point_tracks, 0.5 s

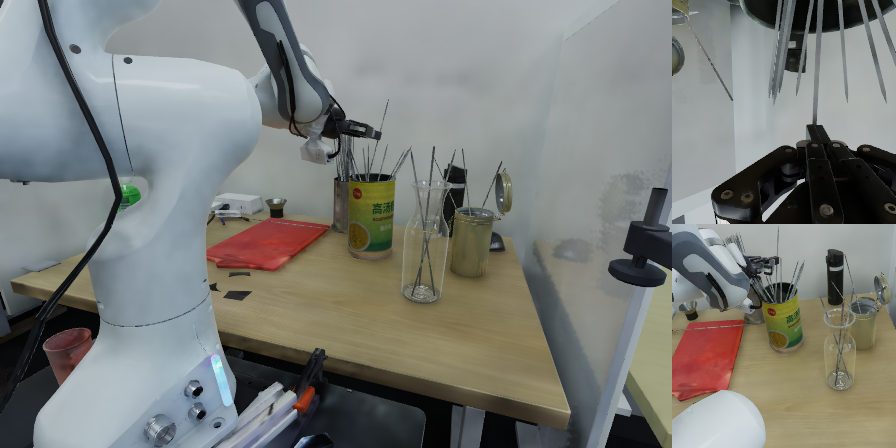R 103 -229 906, 85 11 52, -47 -28 84, 3. Camera 386, 0 -95 -31
0: (336.2, 123.7, 0.844)
1: (378.1, 135.8, 0.897)
2: (373.1, 135.2, 0.916)

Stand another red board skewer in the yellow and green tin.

0: (334.6, 143.5, 0.861)
1: (375.8, 153.2, 0.914)
2: (371.6, 152.4, 0.930)
